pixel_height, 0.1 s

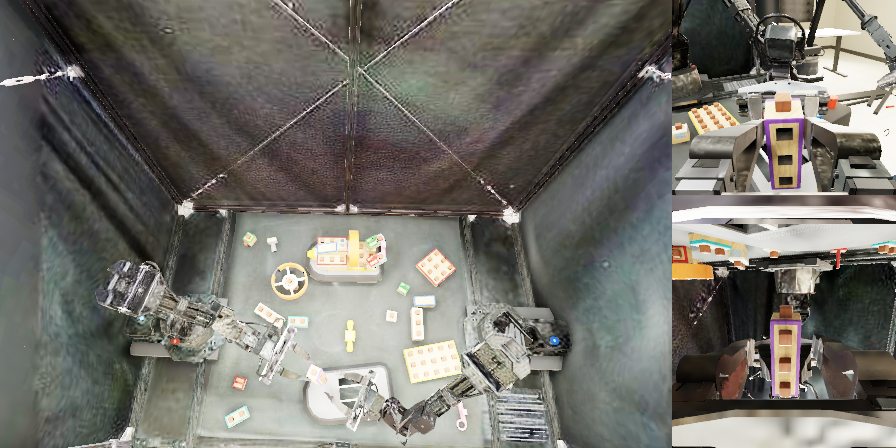R -9 1099 61, -89 9 44, -44 -2 -90, 52. L -67 1037 88, 89 8 -44, -44 1 -90, 32. Camera 1228, 0 90 44, 100 0 0

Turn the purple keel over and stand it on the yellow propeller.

R331384126501499499501 L311371191500500500468
